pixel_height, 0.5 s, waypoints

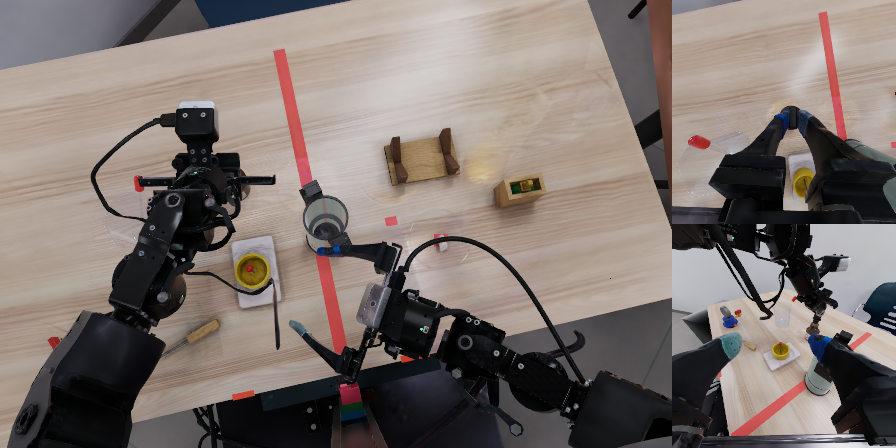R -29 607 55, -93 13 35, 35 0 94, 83. L -155 671 234, -2 80 60, 100 0 2, 10. Camera 779, 1 98 21, 100 -1 0

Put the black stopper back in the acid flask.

R309288172500500500501 L222162096508500500490
